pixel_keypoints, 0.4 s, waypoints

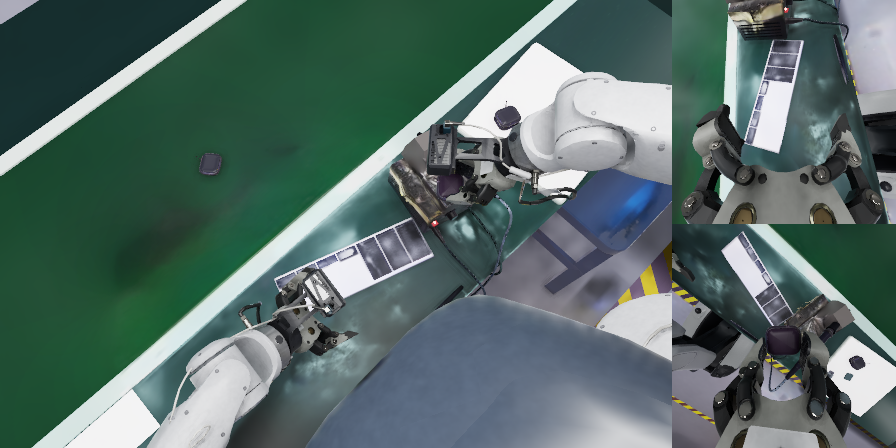R 186 -62 849, -49 25 83, 13 -93 35, 48. L -8 133 920, 58 -35 73, 62 78 -12, 121. Camera 1017, 0 -34 -94

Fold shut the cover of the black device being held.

R693365489629423497636375491 L450667500520662500472569500
